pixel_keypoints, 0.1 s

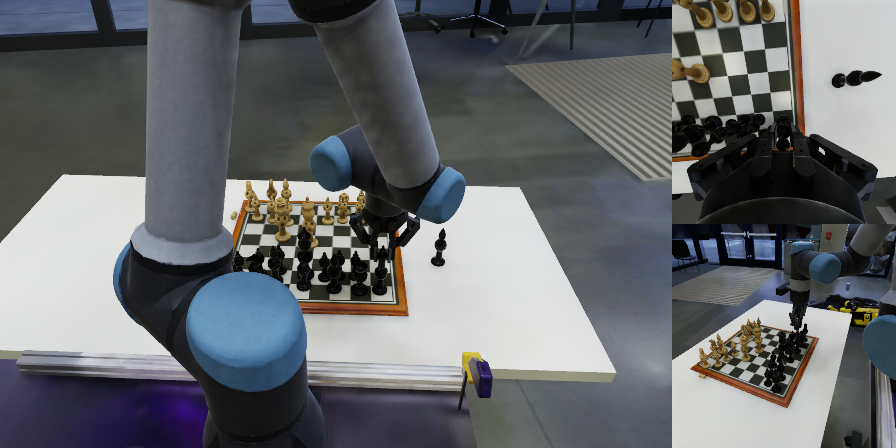R 90 54 957, 1 81 59, 99 7 -10, 19. Camera 685, -1 -81 -59

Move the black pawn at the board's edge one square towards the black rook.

R550471507541548506551549508
